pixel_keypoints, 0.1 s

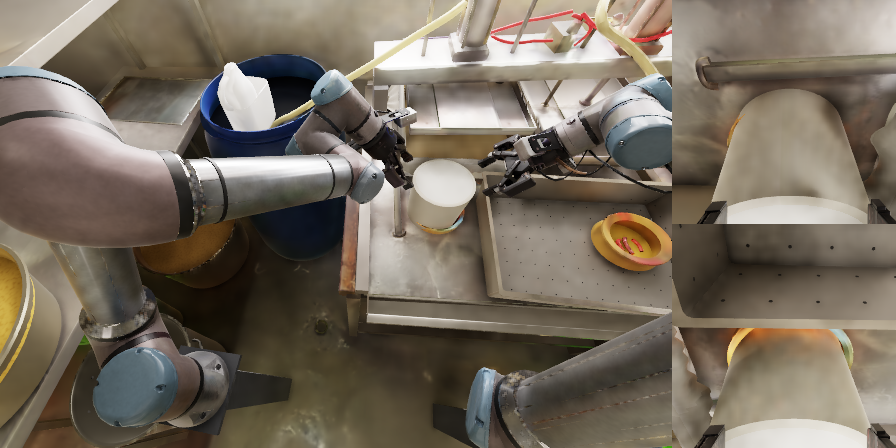R 369 -113 693, -58 34 74, -15 85 -50, 88. L 195 -132 717, 69 45 57, 14 -85 50, 88. Camera 703, -7 -51 -86

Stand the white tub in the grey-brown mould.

R695399510641414506645459512 L548387509
